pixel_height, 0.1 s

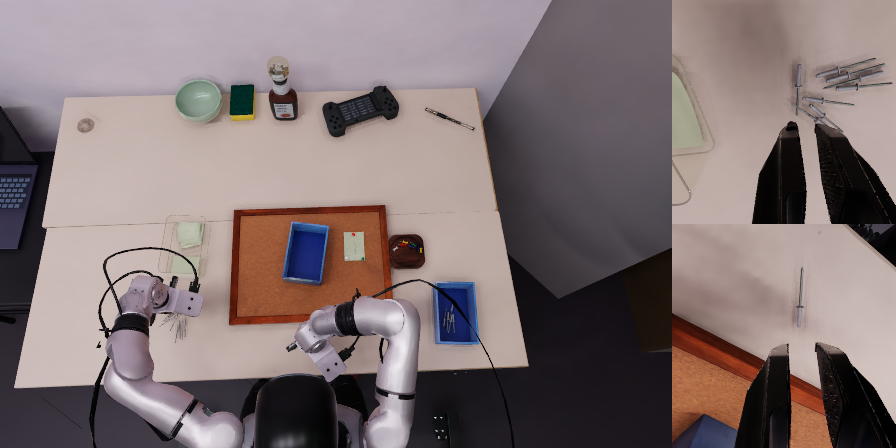R -42 1069 115, 0 100 1, -80 1 -60, 15. L -369 1067 196, 0 100 -1, -15 -1 -99, 9. Camera 1130, 1 94 35, 100 -1 0

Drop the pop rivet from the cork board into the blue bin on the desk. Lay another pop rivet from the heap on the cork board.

R313344051499501500501 L176308054500500500499
